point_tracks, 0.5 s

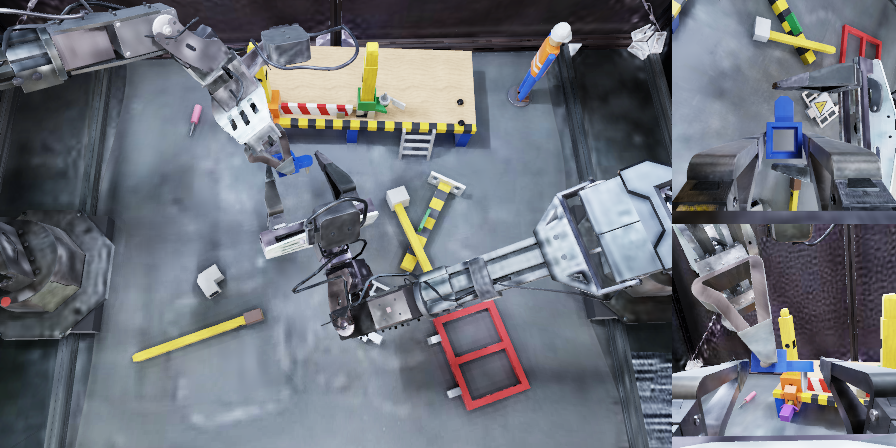R -54 -78 648, -35 -91 22, 92 -29 26, 62. L -69 -83 640, 50 50 71, 38 60 -70, 27. Camera 787, 0 -31 -95
0: (326.5, 248.7, 0.622)
1: (265.8, 173.8, 0.638)
2: (323.6, 157.6, 0.659)
10: (222.9, 98.1, 0.555)
11: (289.4, 169.9, 0.623)
12: (278.4, 151.5, 0.656)

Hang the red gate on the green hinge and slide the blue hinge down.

0: (338.1, 275.6, 0.612)
1: (272.9, 201.5, 0.628)
2: (330.8, 181.8, 0.649)
10: (238.8, 60.3, 0.523)
11: (302.6, 134.0, 0.603)
12: (298.4, 125.3, 0.616)
